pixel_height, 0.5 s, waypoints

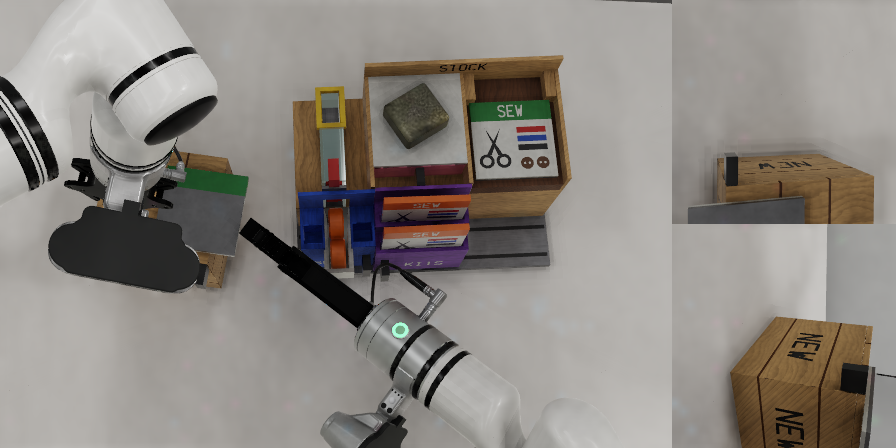R -68 793 217, -73 28 62, -32 -95 5, 28. L -197 758 244, -29 96 7, -95 -29 13, 0. Camera 905, 0 96 28, 100 0 0

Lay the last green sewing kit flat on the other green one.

R232214118500500500483 L116200148499503499500
